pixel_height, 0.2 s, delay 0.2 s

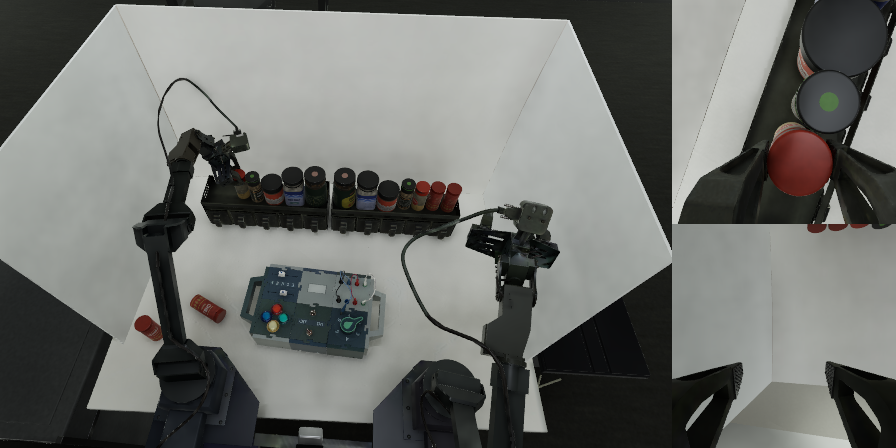R 345 634 416, 29 31 90, -95 0 31, 66. L -297 908 751, 40 91 13, 27 2 -96, 41. Camera 1096, 0 84 54, 100 0 0

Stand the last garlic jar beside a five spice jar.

R509219462500500500501 L239179181498500499513
